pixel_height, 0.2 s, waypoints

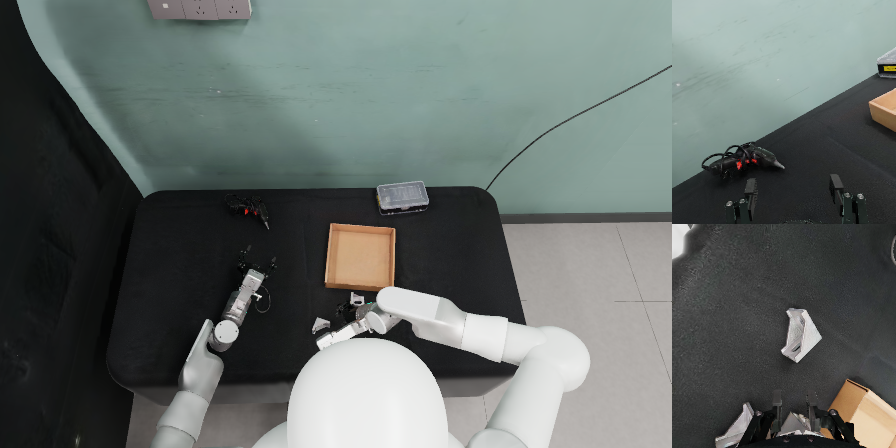R 41 1223 407, -39 89 24, -52 -42 74, 23. L -195 1192 579, 27 12 95, 90 33 -30, 70. Camera 1288, 2 87 50, 100 -2 0

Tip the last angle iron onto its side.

R344316070510488486501
